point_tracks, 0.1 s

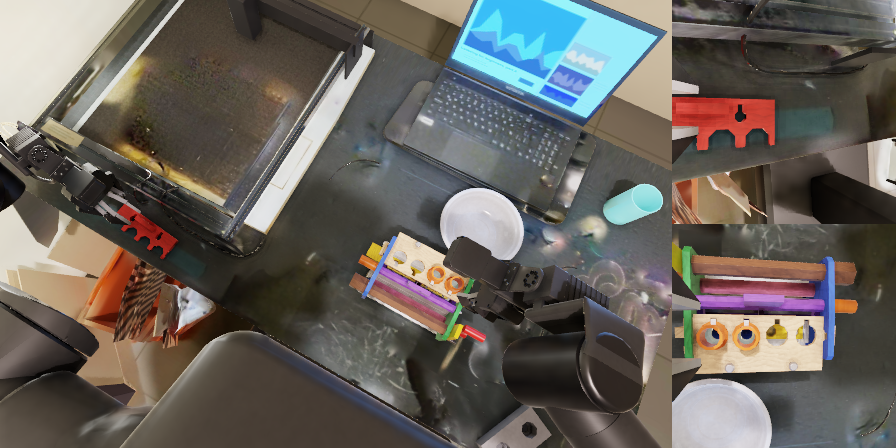R 232 107 707, -20 7 98, 47 -87 16, 38. L -441 -23 878, 41 50 76, -56 80 -22, 25. Camera 899, 0 -28 -96
0: (515.9, 293.0, 0.589)
1: (465.1, 301.6, 0.702)
2: (479.3, 271.5, 0.711)
10: (78.0, 180.0, 0.786)
11: (120.8, 221.6, 0.872)
12: (135.2, 204.7, 0.883)

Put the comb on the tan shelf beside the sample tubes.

0: (514.6, 320.5, 0.557)
1: (463.7, 313.6, 0.675)
2: (478.8, 282.8, 0.675)
10: (77.9, 180.0, 0.786)
11: (120.8, 221.5, 0.872)
12: (135.0, 204.8, 0.882)
